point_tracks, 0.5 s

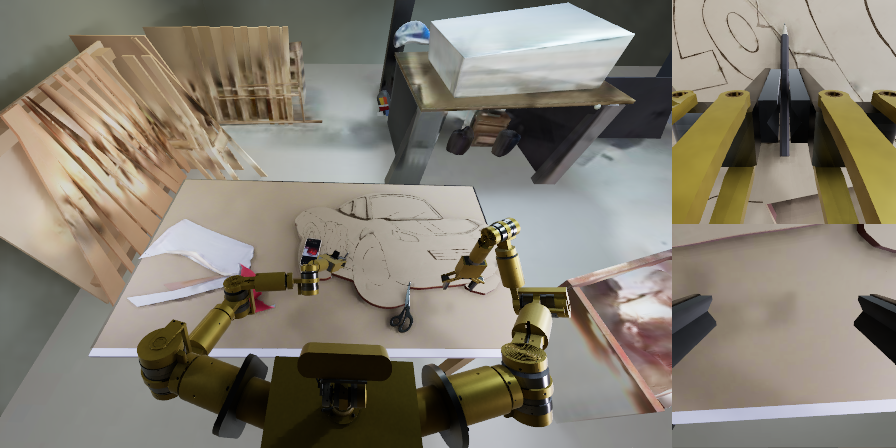R 510 274 1216, 3 63 78, 100 2 -6, 91. L 30 173 1386, 34 4 94, 85 41 -32, 6. Camera 1245, -1 -62 -79
0: (465.4, 274.8, 1.123)
1: (443.1, 288.3, 1.219)
2: (469.8, 289.2, 1.213)
10: (333.6, 261.9, 1.273)
11: (344.5, 260.9, 1.381)
12: (339.9, 258.5, 1.390)

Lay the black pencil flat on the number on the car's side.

10: (330.3, 243.5, 1.283)
11: (341.3, 244.0, 1.392)
12: (337.1, 241.9, 1.399)
